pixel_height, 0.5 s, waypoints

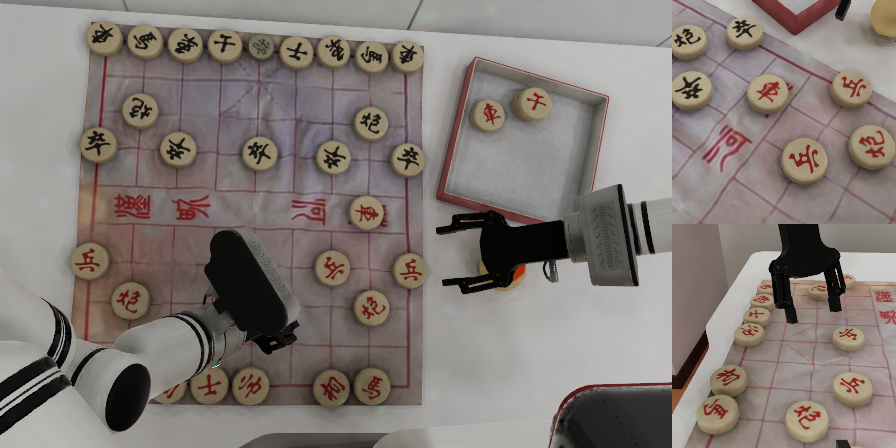R 232 782 100, -82 57 -8, -10 0 100, 57. L 18 791 39, 37 91 21, 51 -1 -86, 57. Camera 870, 11 98 17, 99 -11 0

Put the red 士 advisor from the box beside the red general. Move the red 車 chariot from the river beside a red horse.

R515182082499567500501 L325243065501501500501
